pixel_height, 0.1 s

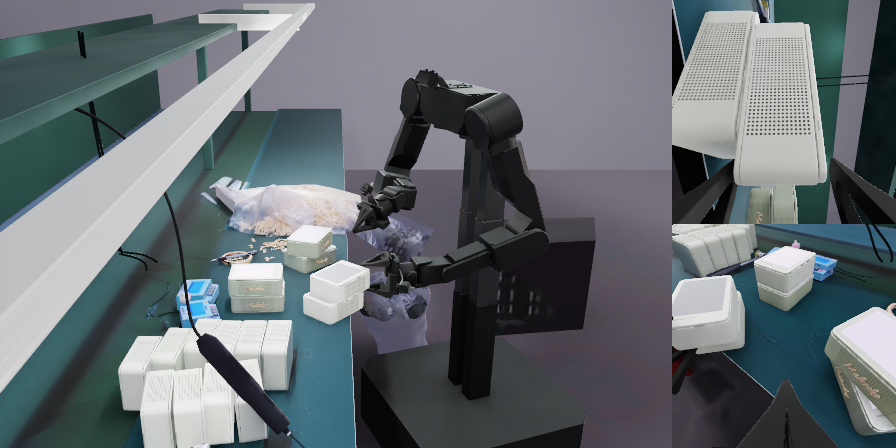R 60 698 1862, -71 42 -56, -62 1 78, 0. L 80 761 1665, -99 1 -16, -1 -100 1, 68. Camera 840, 0 34 94, 100 0 0

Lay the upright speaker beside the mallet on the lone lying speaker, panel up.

R356230142500500500500 L365276078500500499505
